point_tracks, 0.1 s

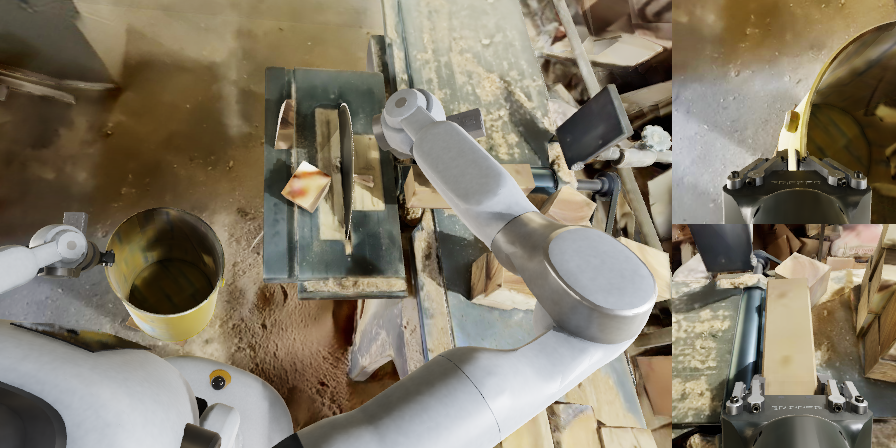R 270 -82 913, 52 27 81, 4 94 -34, 54. L -599 99 1166, -16 17 97, 99 2 16, 8. Camera 884, 13 -40 -91
0: (448.5, 162.2, 0.816)
1: (464.5, 168.5, 0.926)
2: (469.4, 200.9, 0.901)
10: (91.5, 257.5, 1.049)
11: (114.6, 261.7, 1.168)
12: (103.1, 261.7, 1.164)

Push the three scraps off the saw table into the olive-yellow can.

0: (449.9, 158.5, 0.810)
1: (467.0, 170.1, 0.915)
2: (470.3, 190.2, 0.900)
10: (94.1, 252.4, 1.040)
11: (116.1, 256.3, 1.159)
12: (108.0, 256.3, 1.156)
